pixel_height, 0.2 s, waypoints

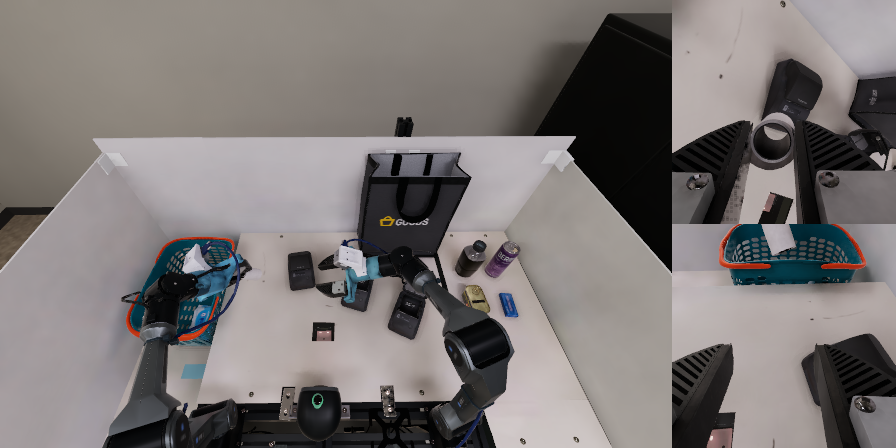R -39 719 407, -88 47 7, 6 -3 100, 54. L -264 700 411, 32 72 62, 70 -62 35, 27. Camera 1063, 0 76 64, 100 0 0

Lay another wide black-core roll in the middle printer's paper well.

R330283356498510510499 L258273367501515489473
